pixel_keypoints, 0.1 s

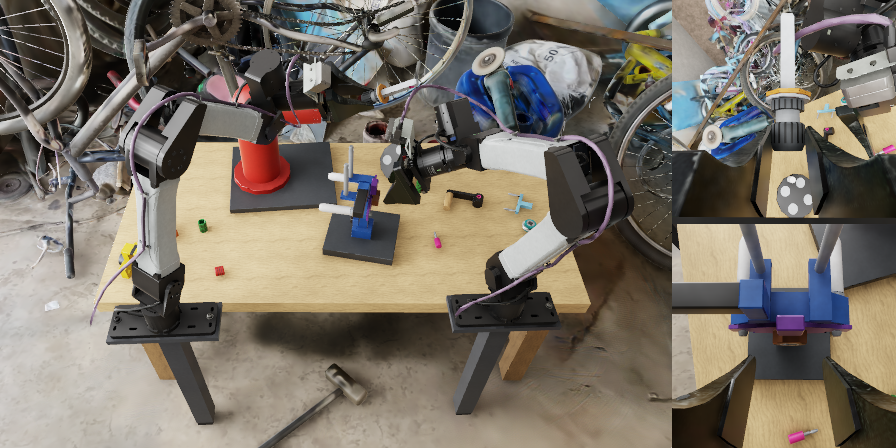R 114 -76 1160, -84 21 50, 20 -73 65, 59. L 61 -248 1090, 99 -4 -15, 1 98 -20, 28. Camera 1402, 0 -66 -75

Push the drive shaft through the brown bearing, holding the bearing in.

R604424507548461508553424502 L471319500531319502531305497
